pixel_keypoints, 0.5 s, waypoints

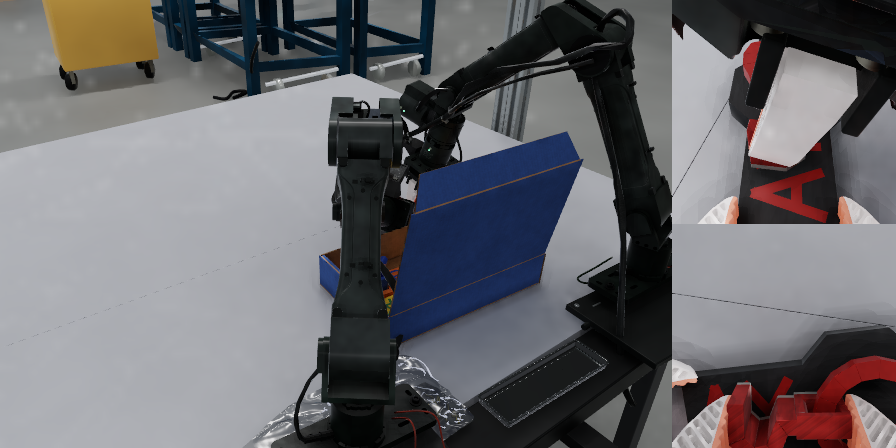R 171 -61 1253, -21 73 65, 72 -33 61, 44. L 140 -23 1229, 58 0 82, 77 33 -54, 39. Camera 625, 0 -86 -51

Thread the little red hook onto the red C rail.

R616382506591467492598450499 L538481499579487503558476498
